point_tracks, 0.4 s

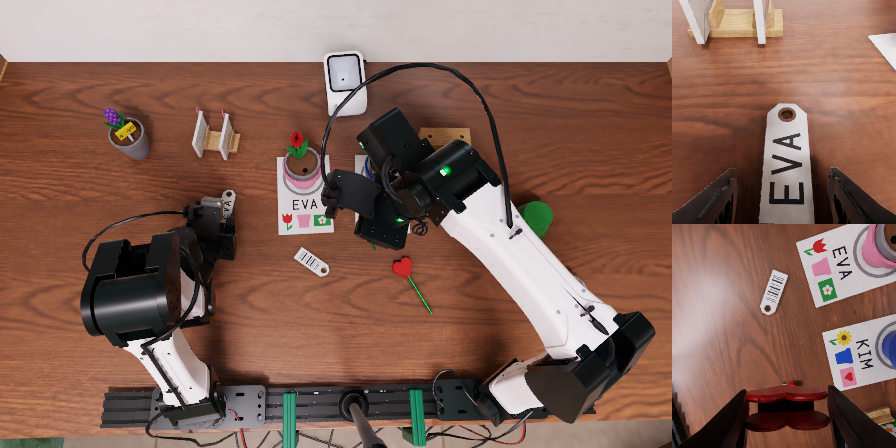R 46 0 721, -34 24 91, 24 -91 34, 40. L -239 -15 961, 11 -65 75, 99 14 -2, 47. Camera 926, 3 -33 -94
0: (401.8, 201.9, 0.612)
1: (361.2, 241.8, 0.711)
2: (369.5, 206.8, 0.731)
10: (202.2, 257.5, 0.870)
11: (237.2, 219.1, 0.960)
12: (205.3, 214.4, 0.961)

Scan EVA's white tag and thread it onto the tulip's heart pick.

0: (401.8, 201.9, 0.612)
1: (364.0, 229.9, 0.718)
2: (366.8, 218.3, 0.724)
10: (202.9, 258.5, 0.875)
11: (237.9, 220.6, 0.965)
12: (205.8, 215.9, 0.966)
